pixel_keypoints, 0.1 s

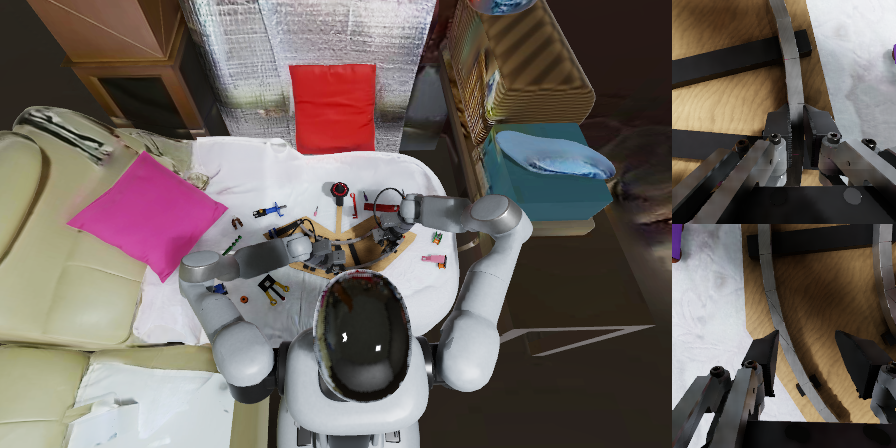R 179 97 1400, -27 51 82, -20 -86 47, 47. L 34 184 1420, 58 37 73, 5 88 -48, 13. Camera 1396, -1 -47 -88

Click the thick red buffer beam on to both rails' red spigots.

R559510500547542501544516504 L491555500508571502508564498
